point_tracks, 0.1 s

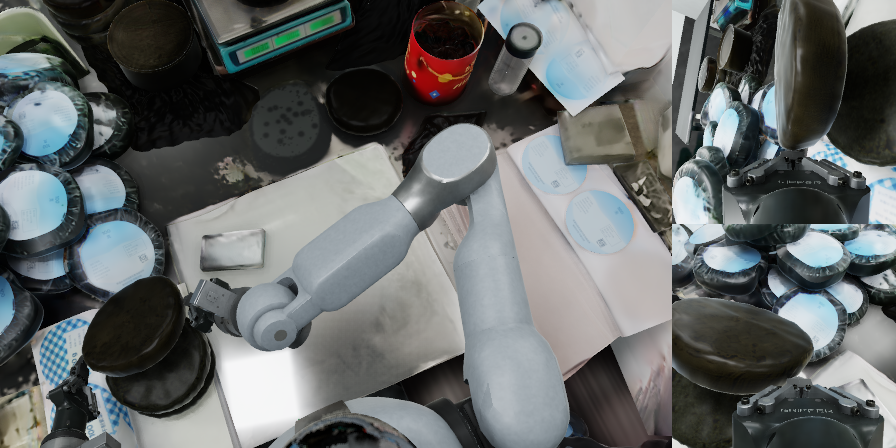R -277 138 1071, -62 0 79, 37 -89 28, 0. L -450 239 1033, -21 -55 81, 38 72 58, 0. Camera 1277, 0 -32 -95
0: (215.3, 306.5, 0.976)
1: (183.5, 304.1, 1.068)
2: (188.3, 294.1, 1.074)
10: (72.1, 413.4, 0.936)
11: (86.2, 361.9, 1.039)
12: (79.1, 355.3, 1.027)

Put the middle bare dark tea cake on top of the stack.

0: (211.5, 310.3, 0.974)
1: (179.3, 308.3, 1.065)
2: (183.9, 298.2, 1.070)
10: (71.1, 417.1, 0.933)
11: (85.8, 364.8, 1.036)
12: (78.7, 358.2, 1.024)
